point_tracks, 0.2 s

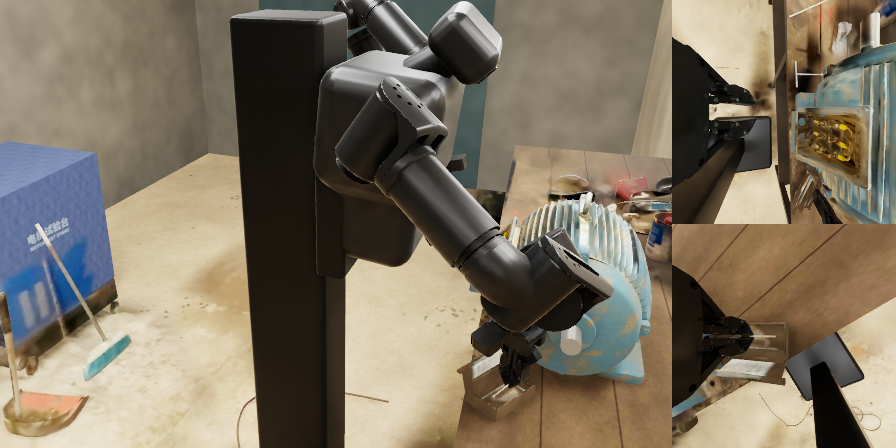R 363 322 1246, 5 82 56, -62 -42 66, 3. L 254 37 1550, 31 91 28, -36 38 -85, 24. Camera 861, 0 -91 -42
0: (518.9, 338.2, 1.178)
1: (516.4, 383.2, 1.239)
2: (507.5, 376.7, 1.254)
10: (422.3, 195.2, 1.516)
11: (432.9, 241.8, 1.531)
12: (436.7, 234.8, 1.568)

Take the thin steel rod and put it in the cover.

0: (516.1, 345.6, 1.191)
1: (512.9, 389.5, 1.252)
2: (505.1, 383.8, 1.265)
10: (422.3, 195.2, 1.516)
11: (432.9, 241.9, 1.530)
12: (436.8, 234.7, 1.569)
